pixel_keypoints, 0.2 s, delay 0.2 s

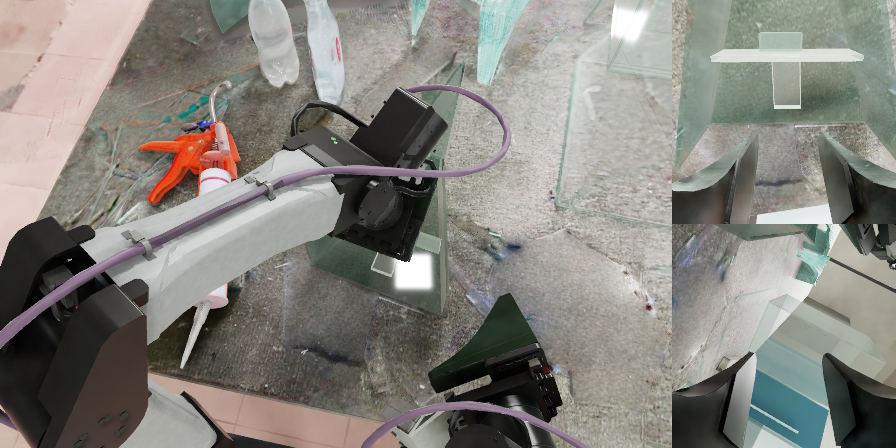R 176 103 541, -10 -60 79, -41 -70 -58, 55. L 58 20 682, 25 10 96, 91 33 -27, 49. Camera 709, -10 -47 -88

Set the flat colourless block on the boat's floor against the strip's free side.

R722812499680684502662615497 L522515462569538468514512470
